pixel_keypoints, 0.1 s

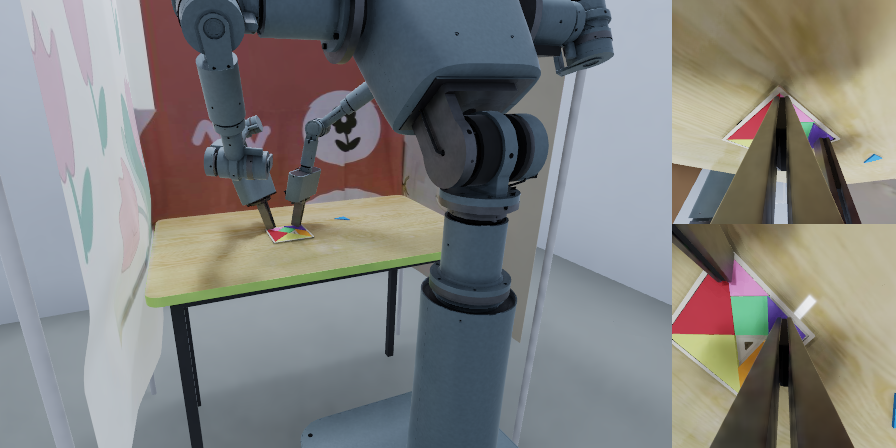R -129 -7 1332, -21 91 36, 38 -27 88, 0. L -211 3 1309, 32 93 18, 39 -31 87, 0. Camera 448, 0 -95 -32

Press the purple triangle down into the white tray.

R466445499458498499461496499 L421449500436500500433503500
